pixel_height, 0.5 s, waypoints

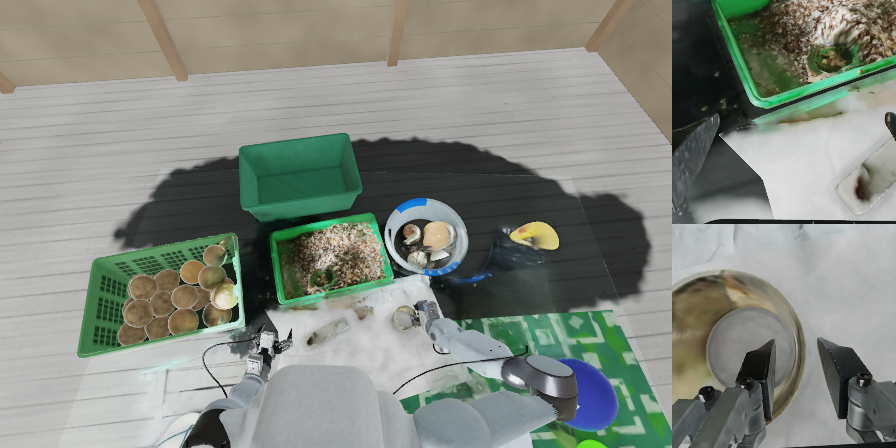R 330 1391 325, -10 91 41, 97 0 23, 29. L -220 1234 248, 16 56 81, 98 -2 -18, 101. Camera 1469, 0 88 48, 100 0 0

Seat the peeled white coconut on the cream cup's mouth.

R418309151500508501541
